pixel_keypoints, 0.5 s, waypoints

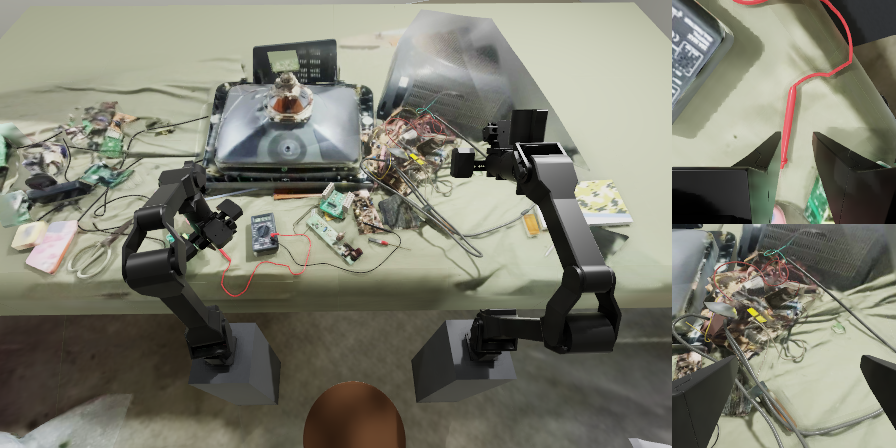R 336 -148 808, -4 -27 96, 100 -2 3, 86. L -317 53 931, 5 59 81, -63 65 -43, 22. Camera 874, 0 -54 -84

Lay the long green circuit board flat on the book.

R670413500622405500667404500 L361479471374533470384510479
